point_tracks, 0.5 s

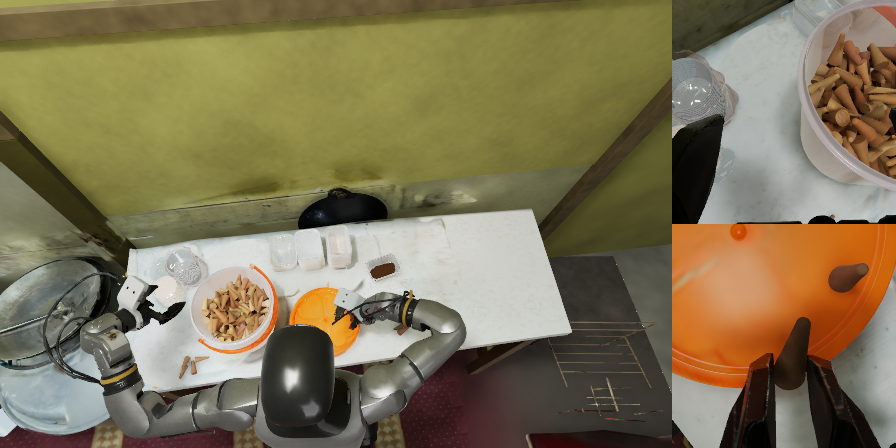R 52 261 1065, -30 37 88, 42 -78 47, 16. L -394 169 888, 41 -29 86, 88 38 -29, 82. Camera 1114, 0 -52 -86
0: (370.7, 310.0, 0.960)
1: (352.0, 323.1, 1.057)
2: (357.0, 311.7, 1.074)
10: (120.9, 322.7, 0.784)
11: (183.9, 306.3, 0.873)
12: (151.3, 287.1, 0.903)

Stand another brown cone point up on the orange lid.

0: (344.1, 316.6, 0.981)
1: (309.6, 322.3, 1.051)
2: (312.4, 310.9, 1.066)
10: (120.9, 322.7, 0.784)
11: (183.9, 306.3, 0.873)
12: (151.4, 287.1, 0.903)
